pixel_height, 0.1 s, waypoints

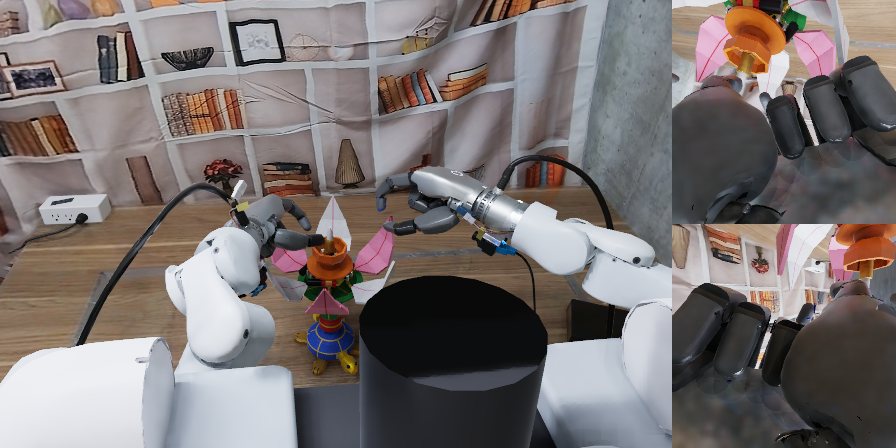R 77 518 725, -72 68 13, 23 41 -88, 23, tips -31 -155 226, -28 -185 226, -7 -148 128, 12 -151 122, 32 -151 116. L -38 525 690, 60 72 36, -55 4 84, 26, tips -41 150 230, -41 184 230, -12 147 136, 10 150 133, 29 151 125. Camera 813, 0 59 81, 100 0 0

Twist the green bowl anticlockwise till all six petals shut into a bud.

R383217294500500501501t501498499i500501500 L311231291501500499503t501501500i500499500r500500500
